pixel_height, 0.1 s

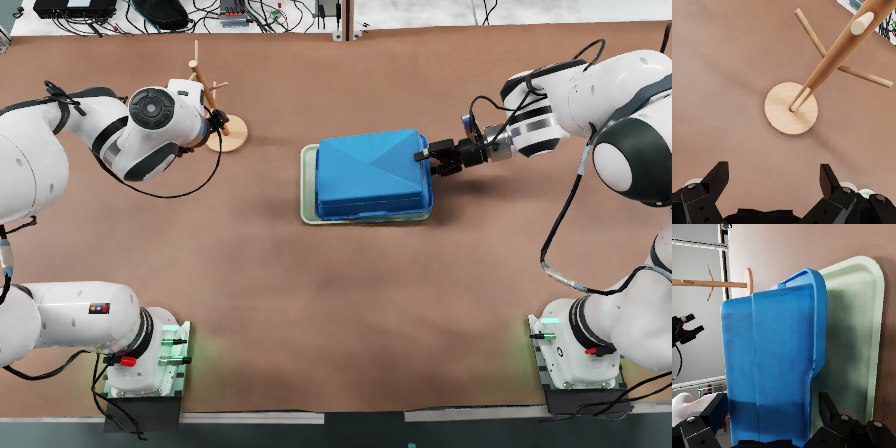R 200 946 536, -91 40 -7, 40 92 1, 89. L -339 840 564, -9 89 45, 81 -20 56, 89. Camera 1043, -2 93 37, 100 2 0

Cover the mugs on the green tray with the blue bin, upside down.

R419168077501502507500 L207137203
